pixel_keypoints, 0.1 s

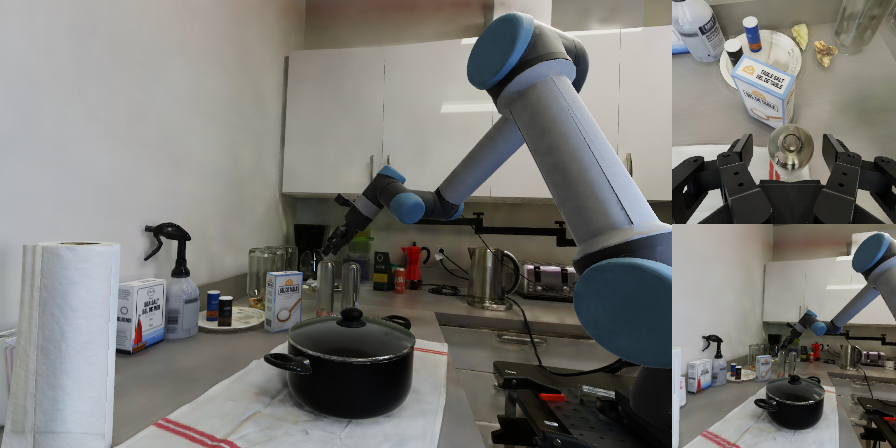R -15 82 977, -61 76 23, 37 2 93, 62. Camera 320, 4 -100 0

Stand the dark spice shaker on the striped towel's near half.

R520493500490540497501537505
